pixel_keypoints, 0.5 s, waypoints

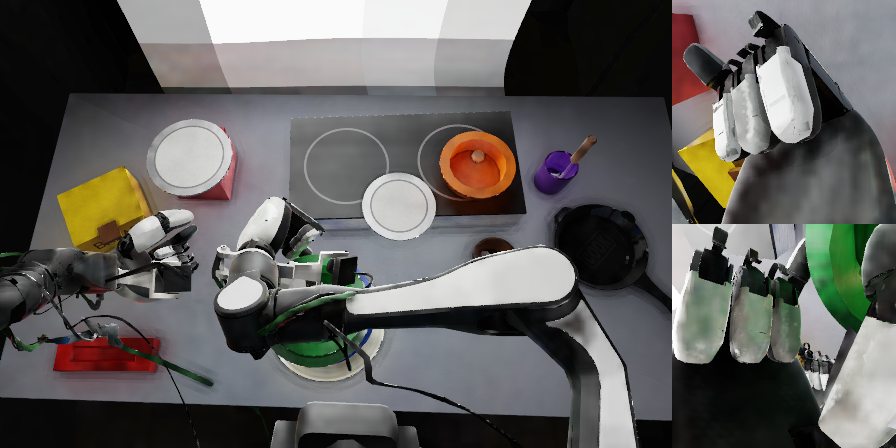R -41 65 766, 10 54 84, 25 80 -55, 36, tips 44 103 67, 46 40 73, 26 75 5, 39 74 -10, 51 73 -28. L -242 0 833, 45 -77 45, -3 50 87, 23, tips 19 -96 76, 19 -47 77, 18 -73 13, 35 -73 3, 51 -72 -7. Camera 870, -4 -36 -93

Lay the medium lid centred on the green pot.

R453474443463519454473573447t500500500i500500500 L308590500356510503350489497t500500500i500500500m500500500
